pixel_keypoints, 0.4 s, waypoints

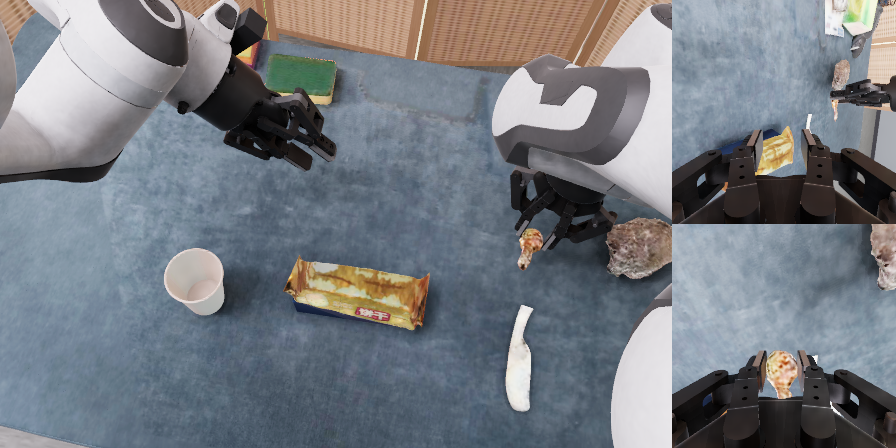R 263 9 800, -13 56 82, 83 51 -22, 27. L -30 -86 740, 69 44 58, 70 -20 -68, 36. Camera 823, 0 -45 -89

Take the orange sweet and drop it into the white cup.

R693391485633470477642488481 L397311500
